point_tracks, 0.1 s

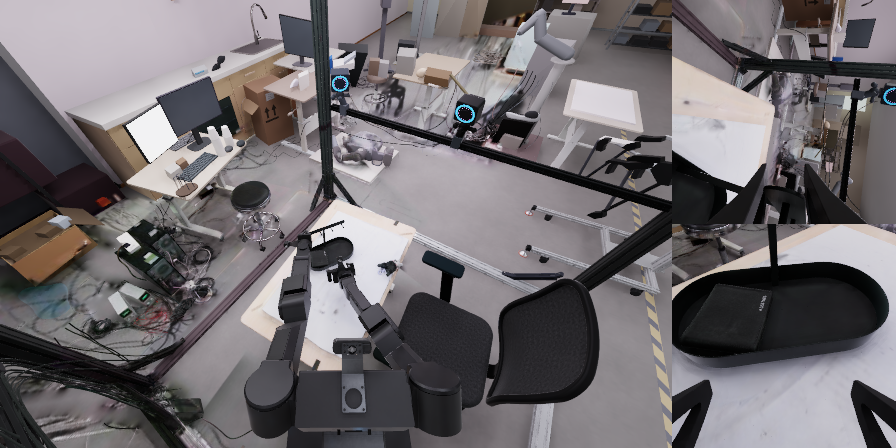R 10 232 1397, -26 -28 92, 95 -25 20, 99. L -160 54 1406, -3 -50 87, -3 -87 -50, 25. Camera 1276, -2 -66 -75
0: (344.5, 278.3, 1.286)
1: (327.2, 270.7, 1.385)
2: (348.4, 264.4, 1.408)
10: (304.4, 247.0, 1.302)
11: (305.7, 230.6, 1.395)
12: (306.4, 237.7, 1.417)

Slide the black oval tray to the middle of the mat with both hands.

0: (344.5, 278.2, 1.286)
1: (327.2, 270.7, 1.385)
2: (348.4, 264.4, 1.408)
10: (307.3, 249.5, 1.295)
11: (305.5, 234.9, 1.393)
12: (306.0, 238.0, 1.403)
